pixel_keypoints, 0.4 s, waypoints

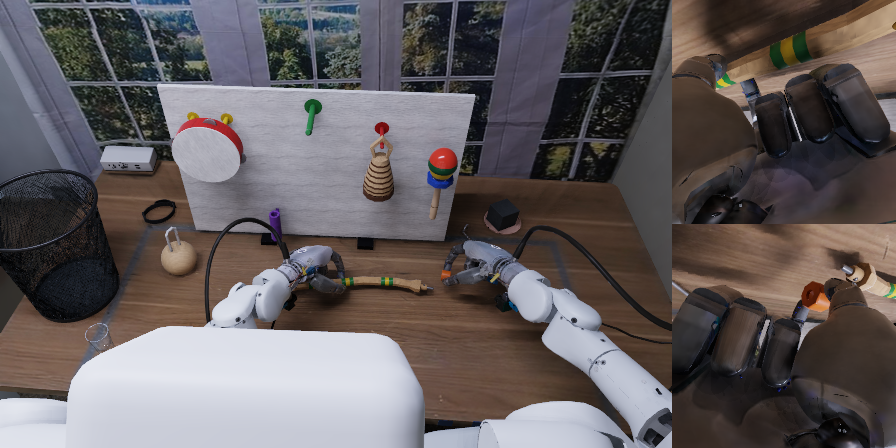R 246 115 1153, -48 52 70, -28 67 -69, 21, tips -43 -154 225, -41 -184 226, -17 -149 123, 4 -150 118, 19 -160 112. L 16 134 1179, 43 59 68, -13 -70 70, 14, tips -65 148 221, -66 173 222, -34 144 125, -13 145 122, 3 152 114. Camera 954, 0 -71 -71

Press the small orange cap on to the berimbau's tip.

R642558503607591497605601510t500501500i500500500 L483544500506583496508593504t500500500i500500500l500500500
